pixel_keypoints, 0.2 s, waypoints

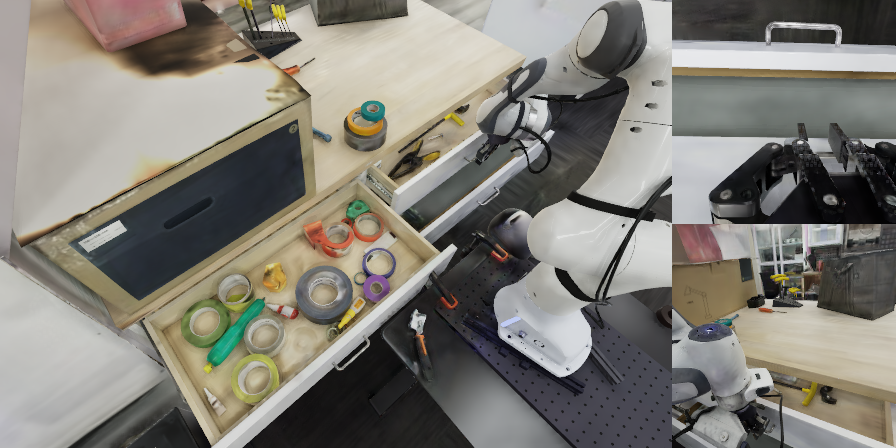R 501 -223 1243, -8 47 88, -75 55 -36, 28. Camera 800, 0 -54 -84

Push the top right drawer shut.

R649355522636386520629394524
